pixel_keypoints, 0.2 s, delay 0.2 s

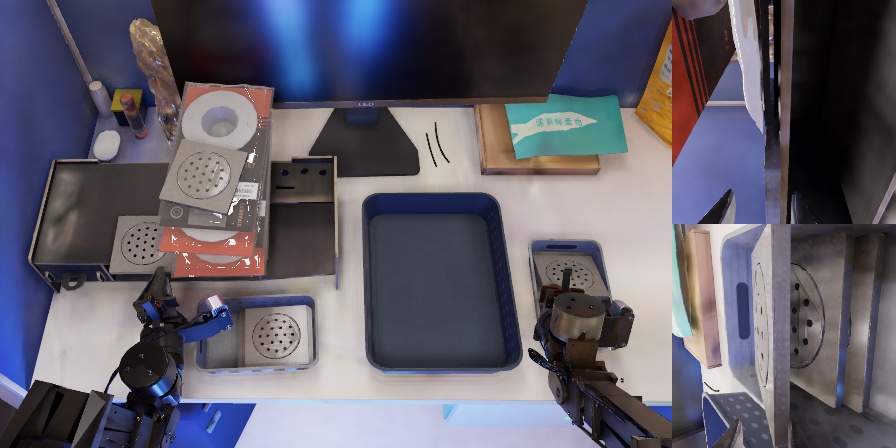R 341 111 1016, 19 -40 90, -1 91 41, 23. L -266 83 984, -15 -83 53, 1 54 84, 29. Camera 1005, 0 -51 -86

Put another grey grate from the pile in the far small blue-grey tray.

R727682471720595473715636475 L328685506331587508323563504
